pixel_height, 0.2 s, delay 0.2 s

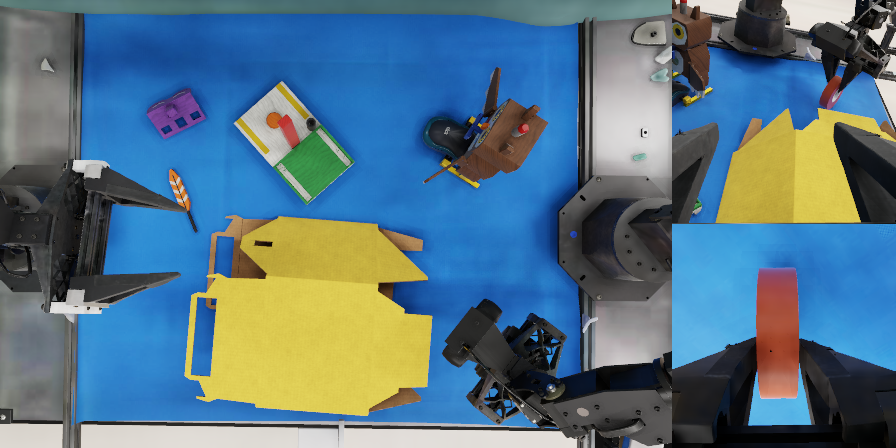R 252 657 -185, 3 100 1, 61 -2 79, 20. L -175 440 -10, 99 15 -4, -1 -19 -98, 63. Camera 722, 0 100 2, 100 0 0

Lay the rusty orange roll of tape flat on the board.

R502356124493507505480 L187247281472497515494
